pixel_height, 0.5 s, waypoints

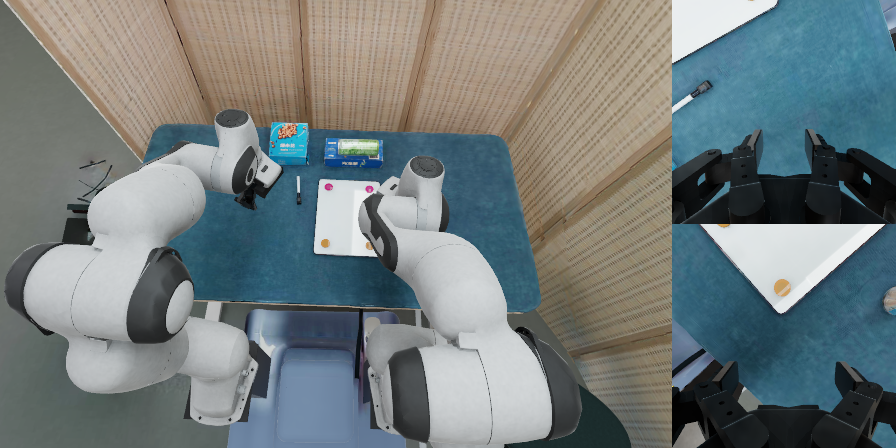R 200 930 455, 0 100 1, 69 -1 72, 85. L -208 916 560, 0 100 -1, -48 -1 -88, 39. Camera 1124, 2 88 47, 100 -2 0

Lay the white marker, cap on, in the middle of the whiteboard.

R410234235500500500501 L270193165500525500499
